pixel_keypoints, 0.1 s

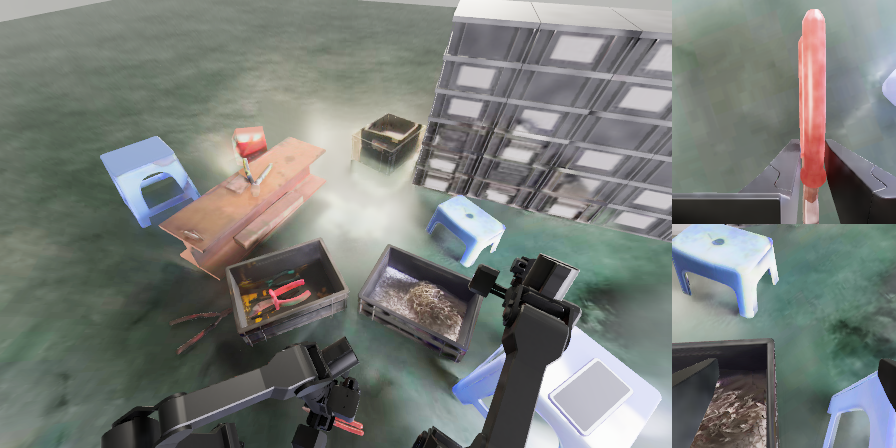R 404 146 641, 45 -5 89, 83 40 -39, 86. L -6 431 642, 30 79 54, -35 61 -71, 10. Camera 887, 0 -69 -72

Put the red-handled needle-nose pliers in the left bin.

R686621500 L479740492495786499498771488
